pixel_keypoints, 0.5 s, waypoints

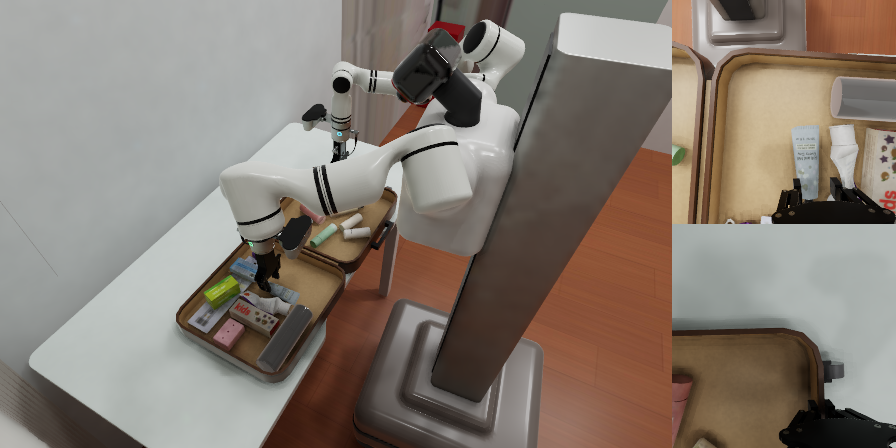R 11 -165 1350, -1 70 72, 47 -63 62, 10. L -161 141 1029, 2 68 73, -38 68 -62, 36. Camera 894, 0 -70 -71

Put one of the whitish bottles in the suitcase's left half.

R505367478500422473507409484 L414564446415627447429596453
